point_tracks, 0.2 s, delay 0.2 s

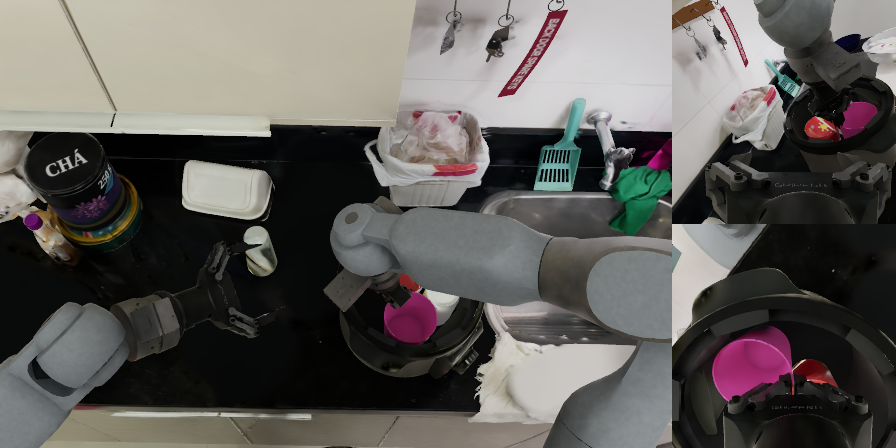R 104 139 1004, 20 39 90, -67 -61 42, 3. L -96 80 851, 70 -24 67, 36 93 -5, 101. Camera 1308, 2 -49 -87
0: (384.7, 280.2, 0.897)
1: (397.3, 304.3, 0.999)
2: (388.4, 296.0, 1.009)
10: (206.9, 300.9, 0.771)
11: (287.6, 312.1, 0.848)
12: (259.9, 239.0, 0.855)

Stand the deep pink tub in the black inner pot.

0: (383.1, 283.9, 0.908)
1: (395.1, 307.0, 1.012)
2: (387.3, 299.7, 1.020)
10: (206.9, 300.7, 0.771)
11: (287.6, 311.9, 0.848)
12: (259.9, 238.9, 0.855)
